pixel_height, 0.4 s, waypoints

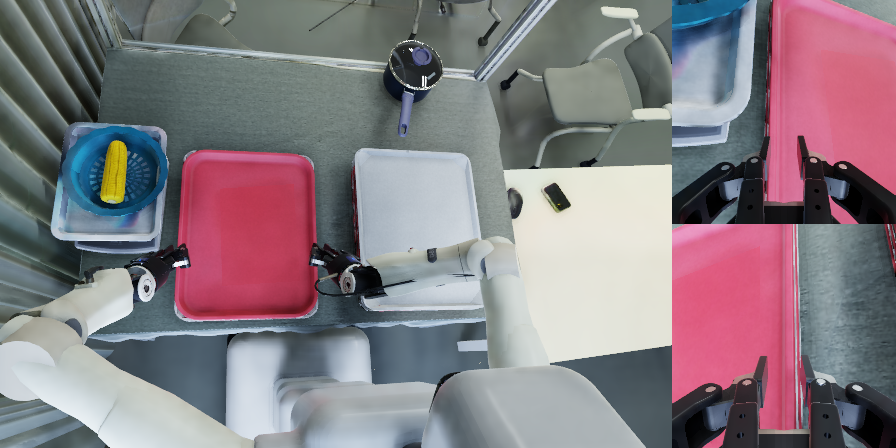R 170 1053 257, -31 77 56, 94 34 4, 29. L -174 1054 239, 25 77 58, 94 -34 4, 29. Camera 1140, 19 94 29, 98 -19 0

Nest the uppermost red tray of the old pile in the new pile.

R317252062500500500501 L176252063500500500501
